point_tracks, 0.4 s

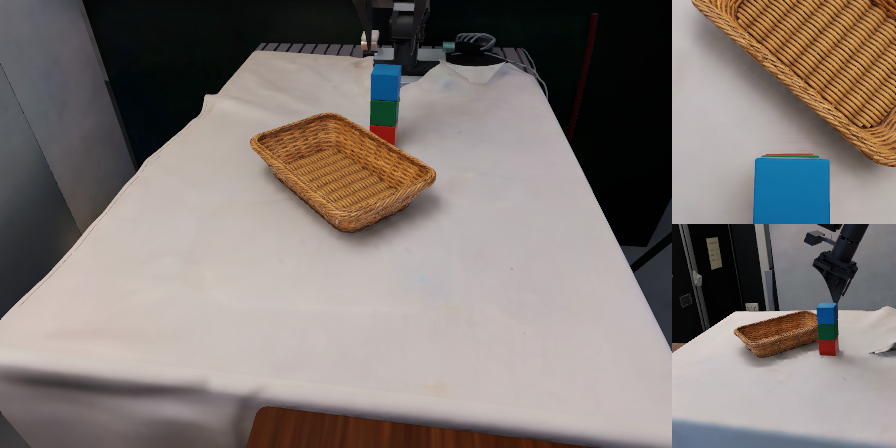R 100 -326 857, -9 98 18, -97 -12 20, 74. Camera 453, -3 -79 -62
0: (398.1, -24.1, 0.836)
1: (416.6, 47.4, 0.848)
2: (365.6, 45.0, 0.867)

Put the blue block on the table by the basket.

0: (395.2, 1.7, 0.843)
1: (413.8, 72.2, 0.854)
2: (363.2, 69.4, 0.874)
